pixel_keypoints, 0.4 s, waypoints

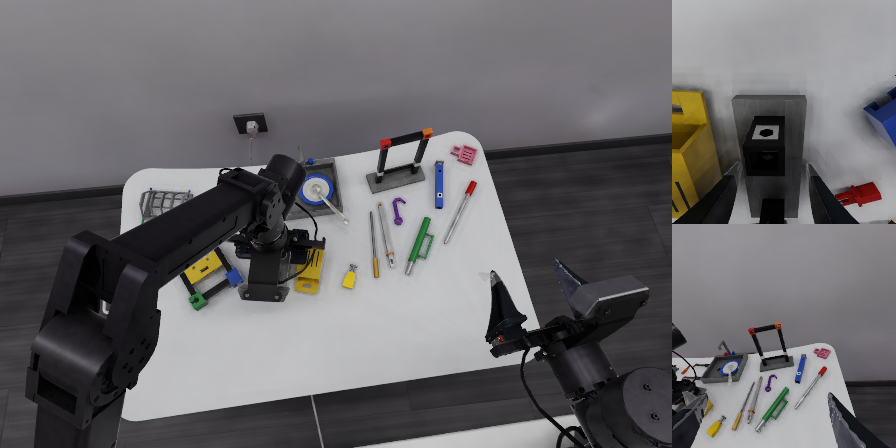R 236 62 529, -26 -81 52, 96 -14 26, 88. L -104 55 763, 0 37 93, -100 -8 3, 47. Camera 743, 0 -37 -93

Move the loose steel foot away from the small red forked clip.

R744720500 L433511502436546501450547502
